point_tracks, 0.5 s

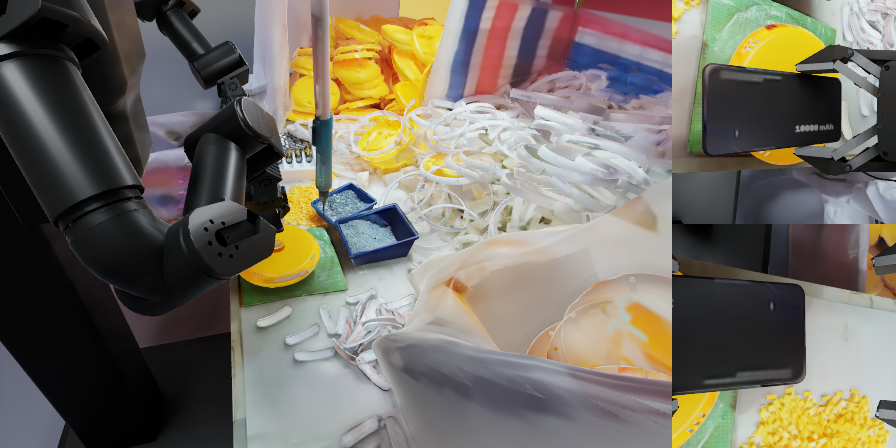R -164 -16 870, -15 45 88, 95 -18 26, 76. L -207 -113 967, 23 97 -7, -94 20 -26, 96. Camera 613, -1 -81 -59
0: (260.3, 187.6, 0.765)
1: (239.0, 220.6, 0.858)
2: (282.9, 212.8, 0.883)
10: (240.9, 131.0, 0.976)
11: (227.0, 182.0, 0.952)
12: (274.7, 173.9, 0.982)

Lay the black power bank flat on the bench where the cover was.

0: (258.1, 177.2, 0.795)
1: (241.5, 210.2, 0.890)
2: (277.5, 203.5, 0.911)
10: (242.4, 137.2, 0.977)
11: (228.5, 188.3, 0.953)
12: (275.9, 180.1, 0.984)
